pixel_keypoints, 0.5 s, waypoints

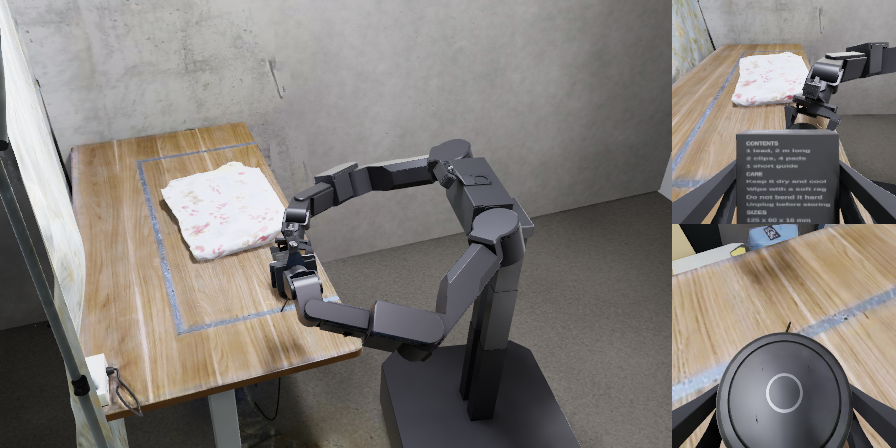R -134 137 1893, -11 95 -28, -99 -8 12, 78. L -122 99 1663, -30 -31 90, 95 -18 26, 69. Base. Camera 1263, 0 -83 -56

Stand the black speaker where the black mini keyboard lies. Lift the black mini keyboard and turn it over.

R461512499471573499441569499 L465586495468555495438564496 B500500500
